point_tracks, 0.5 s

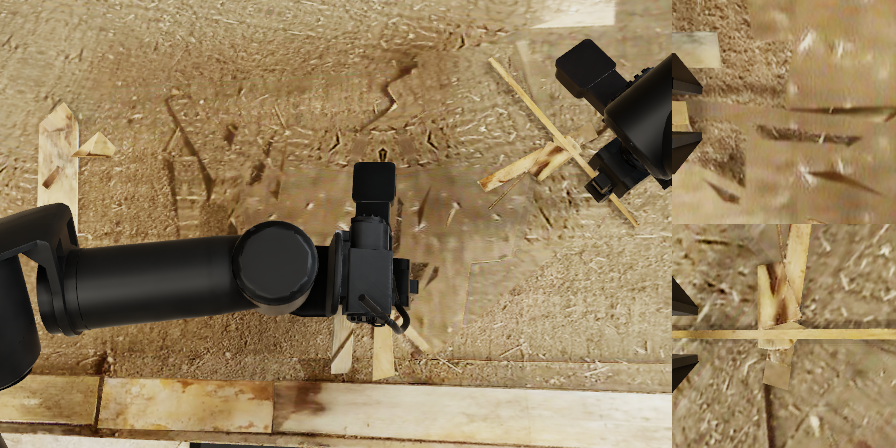R 342 -52 814, 13 23 96, 81 -58 3, 30. L 59 91 837, 14 23 96, 99 1 -15, 29. Camera 853, -13 -24 -96
0: (642.2, 149.2, 0.698)
1: (595.1, 193.6, 0.814)
2: (627.1, 170.4, 0.815)
10: (373.8, 281.4, 0.722)
11: (401.2, 296.0, 0.834)
12: (362.8, 294.9, 0.841)

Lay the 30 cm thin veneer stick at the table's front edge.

0: (637.8, 153.1, 0.712)
1: (592.5, 196.0, 0.827)
2: (623.3, 173.7, 0.828)
10: (373.5, 281.2, 0.722)
11: (401.2, 296.0, 0.834)
12: (361.8, 294.9, 0.841)
